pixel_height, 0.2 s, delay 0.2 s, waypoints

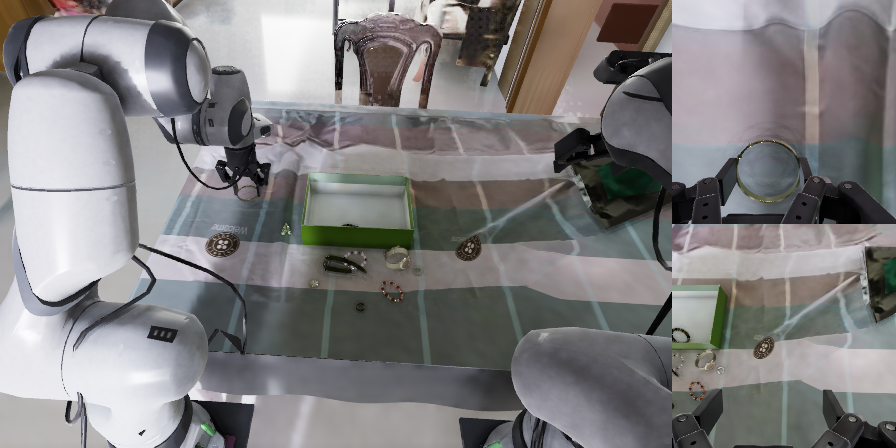R 412 414 536, 0 88 48, 100 2 -4, 88. L -226 759 857, 0 100 2, 100 0 -8, 59. Camera 800, 1 72 70, 100 -2 0

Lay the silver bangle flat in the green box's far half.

L268177103497499500461
